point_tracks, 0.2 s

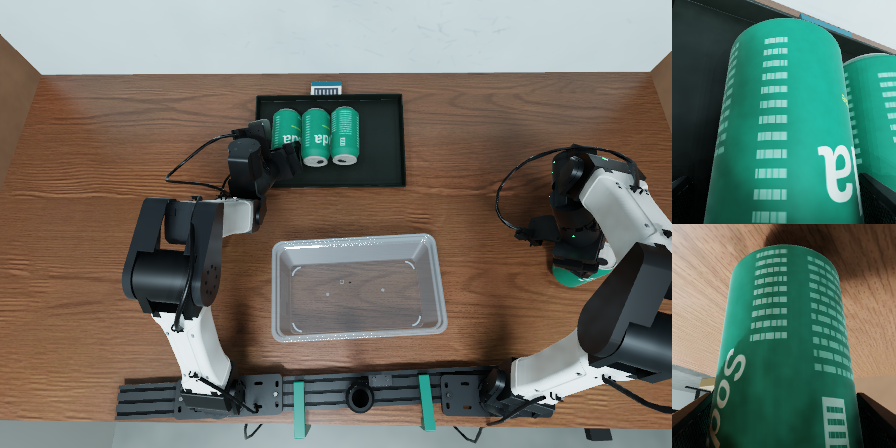R 474 65 722, 55 56 61, 47 -82 33, 67. L -122 -172 872, 27 -63 73, 91 -10 -41, 77. Camera 808, -2 -35 -94
0: (576.8, 222.6, 0.648)
1: (581.4, 278.6, 0.708)
2: (592.8, 239.5, 0.737)
10: (260.8, 177.1, 0.785)
11: (300.7, 144.9, 0.853)
12: (264.8, 152.5, 0.892)

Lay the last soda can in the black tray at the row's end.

0: (578.2, 201.8, 0.616)
1: (567.4, 253.2, 0.700)
2: (587.7, 216.6, 0.713)
10: (253.8, 171.2, 0.750)
11: (297.8, 137.5, 0.815)
12: (257.6, 145.7, 0.858)
